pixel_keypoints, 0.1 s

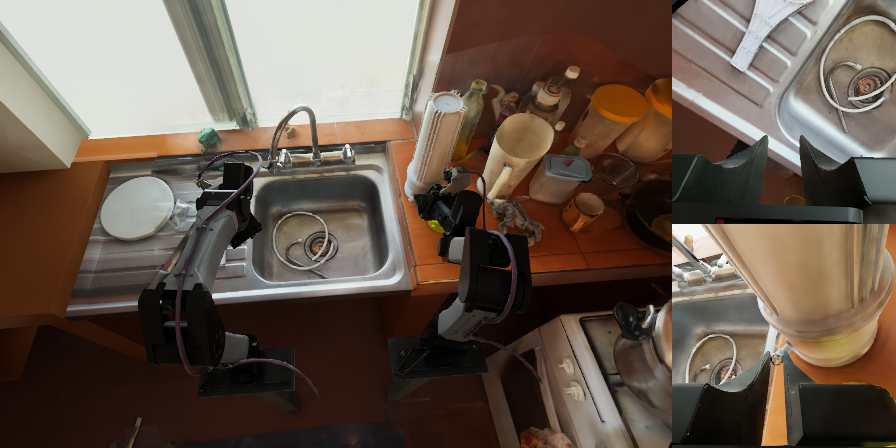R 233 -77 991, -30 -68 67, 92 -3 39, 12. L -233 35 898, -28 16 95, 78 -54 32, 30. Camera 1085, -2 -52 -86

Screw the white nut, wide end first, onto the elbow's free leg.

R603503501579459504586459499 L410510500418511502399530499
